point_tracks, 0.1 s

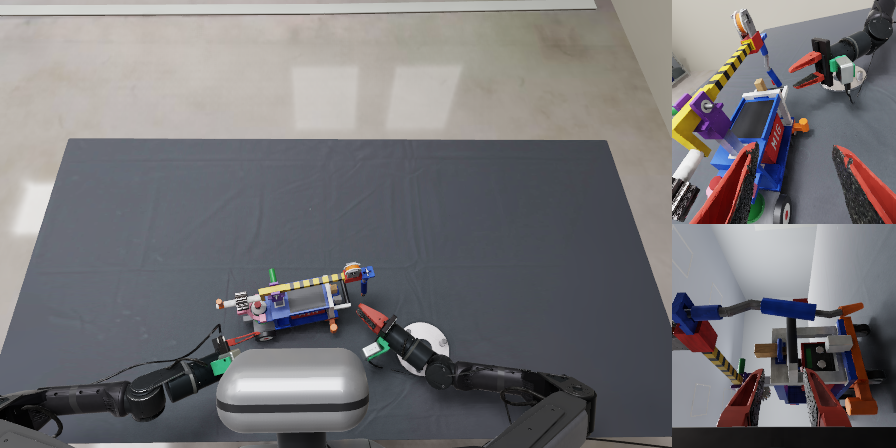R 66 209 1114, -78 -58 23, -8 46 88, 36. L -167 265 974, 82 -25 52, 36 92 -13, 49. Camera 1208, 2 -45 -89
0: (402.8, 340.6, 1.086)
1: (364.4, 305.8, 1.089)
2: (361.4, 312.6, 1.139)
10: (203.7, 371.3, 0.912)
11: (263.5, 363.2, 0.969)
12: (252.5, 332.4, 0.978)

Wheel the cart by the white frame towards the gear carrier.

0: (403.3, 339.7, 1.090)
1: (364.5, 305.6, 1.094)
2: (362.0, 312.1, 1.144)
10: (203.7, 371.3, 0.912)
11: (263.6, 363.4, 0.969)
12: (252.4, 332.2, 0.978)
